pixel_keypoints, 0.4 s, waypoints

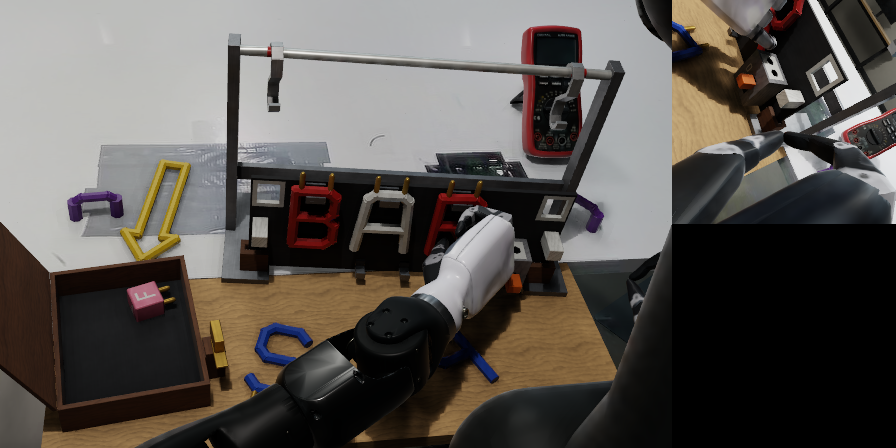R 302 56 850, -69 -27 68, 38 -92 2, 0, tips -6 97 165, -5 127 173, -16 96 119, -34 97 119, -51 98 109. L 137 16 923, -17 -42 89, 96 -28 5, 21, tips -14 95 169, -15 143 176, 1 103 122, 22 107 121, 38 110 118. Camera 719, 10 -71 -70

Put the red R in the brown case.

R885639500786593501793567501i500500500 L661601500631519499615526500t500504499i500496499
